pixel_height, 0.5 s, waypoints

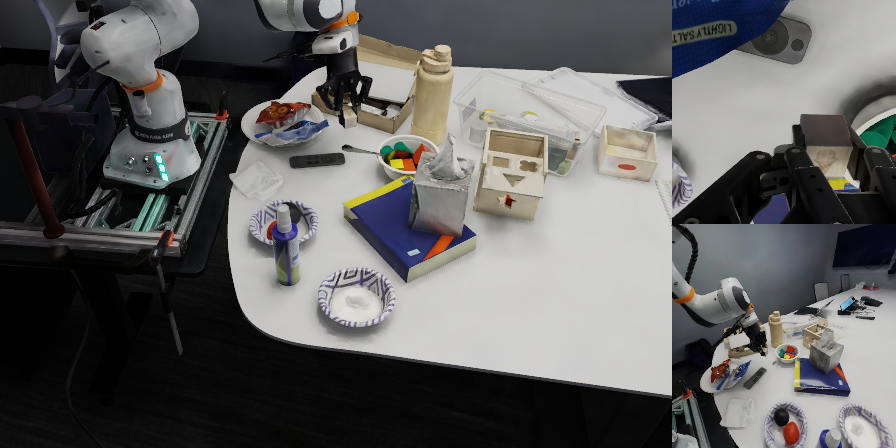R 29 832 1247, 11 95 -28, 92 1 38, 31. Camera 969, 0 69 73, 100 0 0

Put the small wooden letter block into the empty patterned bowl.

R349118194495519498469
